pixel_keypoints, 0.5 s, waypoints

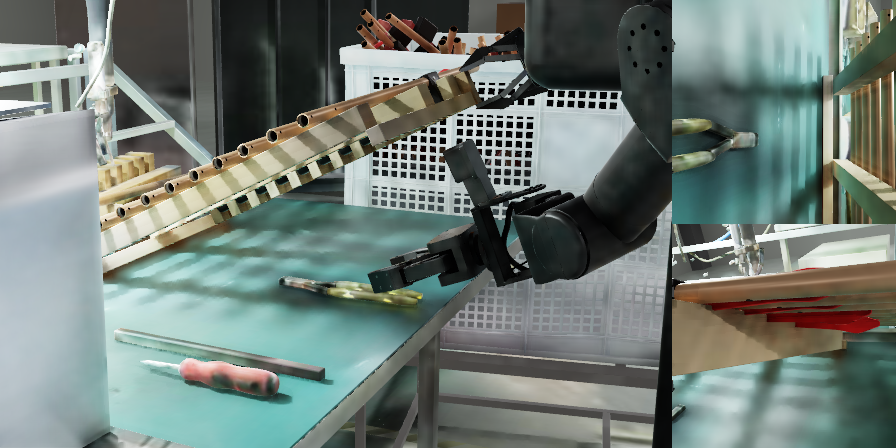R 201 -199 1452, -90 40 18, 42 91 4, 49. L 65 63 1263, -85 27 46, 41 -21 89, 65. Camera 412, 0 -97 -24

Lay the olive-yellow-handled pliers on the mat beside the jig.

R715241500634282501642308499 L647531521575554521550581520
